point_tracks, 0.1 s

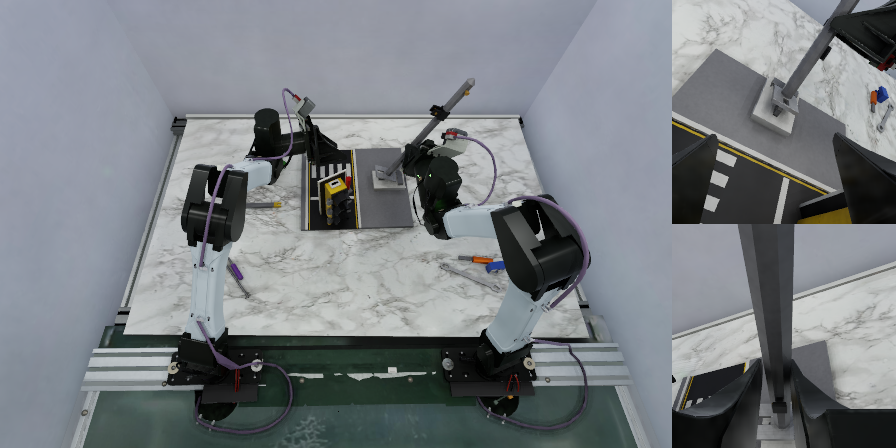R 196 -195 894, -3 -86 50, 92 18 36, 18. L 5 -198 927, 96 -21 17, 25 48 -84, 85. Camera 840, 0 -49 -87
0: (419.3, 185.8, 0.833)
1: (406.1, 146.1, 0.887)
2: (418.5, 149.9, 0.900)
10: (293.5, 157.7, 0.907)
11: (343.3, 156.0, 0.883)
12: (333.1, 144.0, 0.971)

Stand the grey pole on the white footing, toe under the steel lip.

0: (419.7, 187.4, 0.838)
1: (409.4, 148.8, 0.896)
2: (415.9, 150.8, 0.903)
10: (293.5, 157.7, 0.907)
11: (343.3, 156.1, 0.883)
12: (333.1, 144.0, 0.972)
